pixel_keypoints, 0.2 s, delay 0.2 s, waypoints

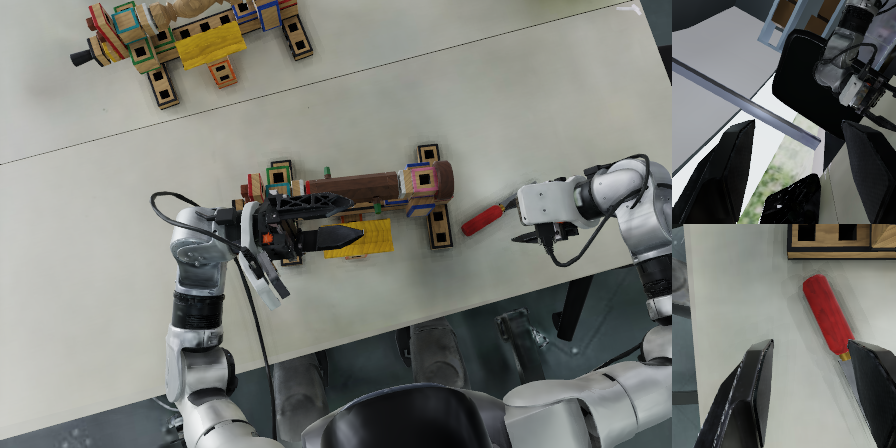R 251 -1 781, -55 24 80, -14 -97 20, 39. L 13 0 596, 97 -11 -20, 23 56 79, 50. Camera 834, 0 -17 -99

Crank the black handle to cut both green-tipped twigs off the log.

R747425500691507510670447507 L406516500519527503504469496
